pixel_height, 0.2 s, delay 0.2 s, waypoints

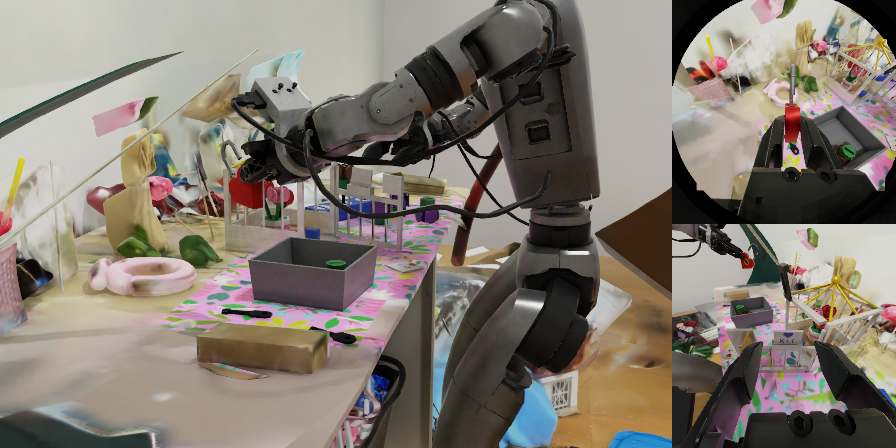R 73 232 1373, -67 22 -71, -73 0 68, 57. L -97 182 972, -61 42 67, 74 0 67, 16. Camera 368, 0 24 97, 100 0 0

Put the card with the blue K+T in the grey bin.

R378160134500501500501 L253174186500500500484
